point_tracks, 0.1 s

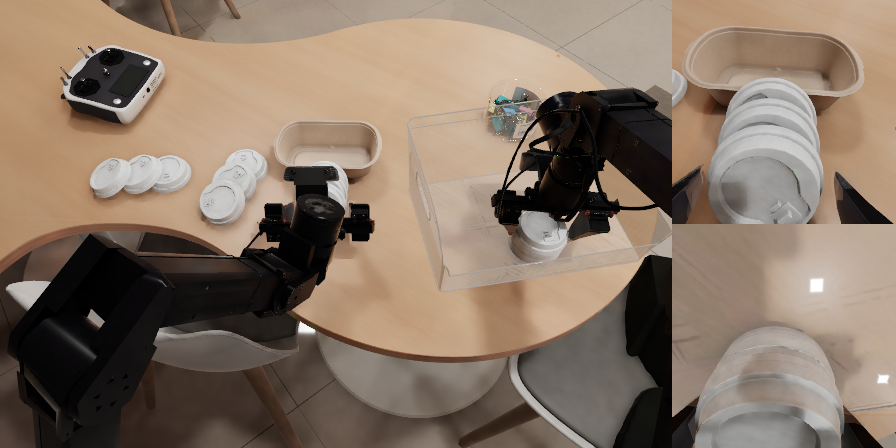R 314 14 770, 5 57 82, 99 8 -11, 82. L -23 -27 813, 9 -45 89, 100 1 -10, 88. Camera 699, -5 -56 -83
0: (566.1, 183.8, 0.672)
1: (506.3, 230.8, 0.776)
2: (575.0, 236.0, 0.764)
10: (311.9, 243.1, 0.707)
11: (354.9, 207.5, 0.808)
12: (289.0, 207.0, 0.818)

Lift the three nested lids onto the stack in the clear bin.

0: (565.3, 184.3, 0.674)
1: (510.4, 231.1, 0.778)
2: (569.6, 235.7, 0.768)
10: (312.6, 242.5, 0.712)
11: (355.5, 207.5, 0.813)
12: (291.5, 206.3, 0.824)
